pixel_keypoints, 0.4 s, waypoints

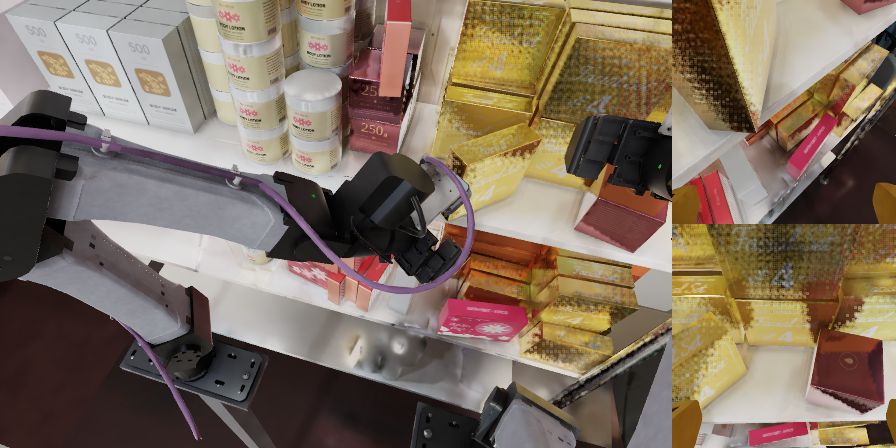R 333 -79 438, 26 -30 92, 95 23 -20, 93. L 142 9 572, 71 -1 70, 52 67 -52, 85. Camera 498, 0 -62 -78

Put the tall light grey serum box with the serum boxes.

R857424500 L545570538615576554559511539
